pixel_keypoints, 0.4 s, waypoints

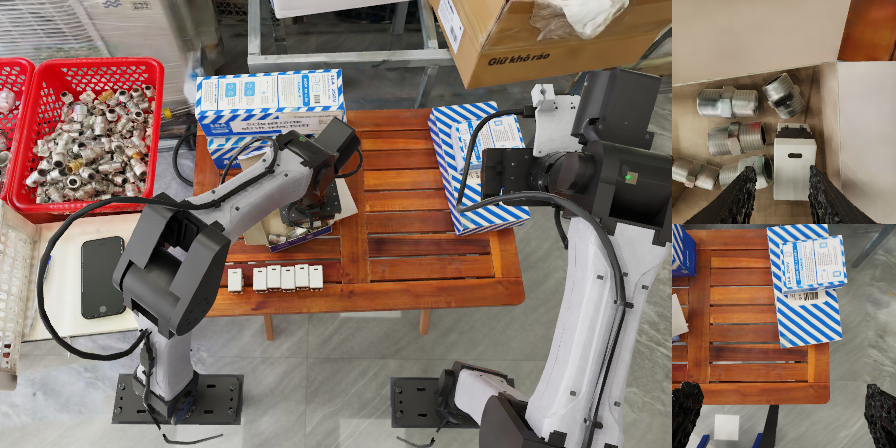R 241 -63 651, -2 -13 99, 100 0 2, 94. L -49 -17 917, -4 27 96, 98 -18 9, 33. Camera 900, 1 -35 -94

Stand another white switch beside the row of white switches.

R727434500 L476452495492481496461489496
